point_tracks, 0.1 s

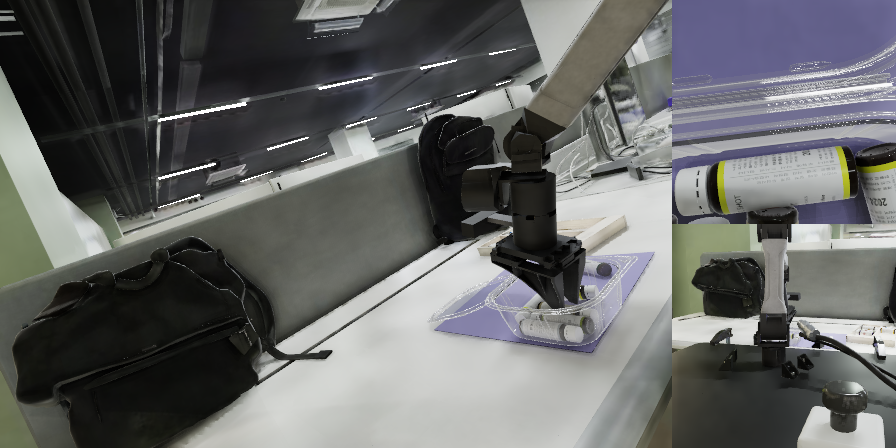R 347 117 497, 25 91 34, 84 -37 39, 33. Camera 300, -38 -92 -6
0: (565.7, 229.5, 0.456)
1: (556.3, 309.8, 0.486)
2: (576.3, 293.6, 0.507)

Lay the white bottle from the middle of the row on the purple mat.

0: (568.6, 234.3, 0.455)
1: (561.3, 315.1, 0.484)
2: (581.5, 298.1, 0.504)
